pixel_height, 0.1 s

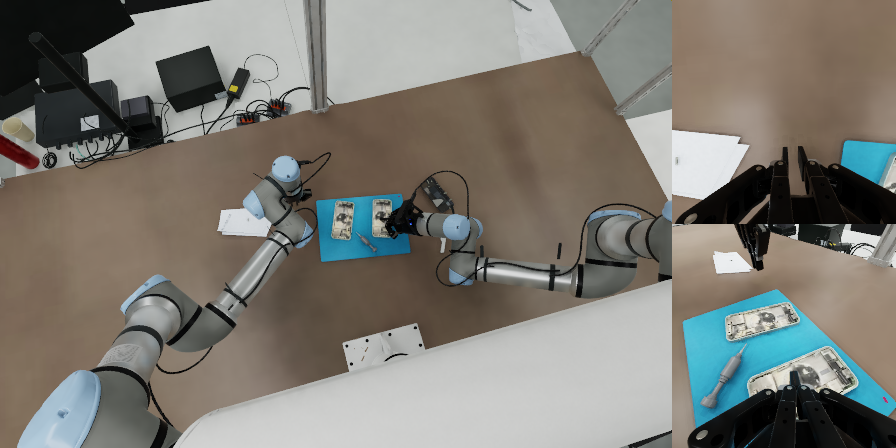R 189 1299 408, -63 71 32, 45 0 89, 0. L -135 1291 471, -2 100 4, 98 2 18, 16. Camera 1337, 1 96 29, 100 -1 0

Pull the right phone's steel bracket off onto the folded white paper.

R384220038500500500499 L328200039500498500499
